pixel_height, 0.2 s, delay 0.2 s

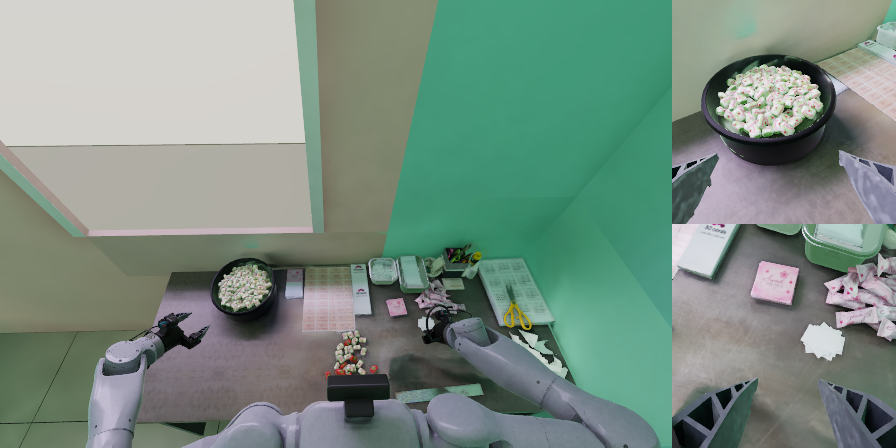R 335 1058 393, -13 89 43, 94 -2 34, 40. L -457 1018 405, 40 58 71, 87 2 -49, 83. Camera 1220, 0 77 63, 100 -1 0

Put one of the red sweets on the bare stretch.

R397344128485503498499
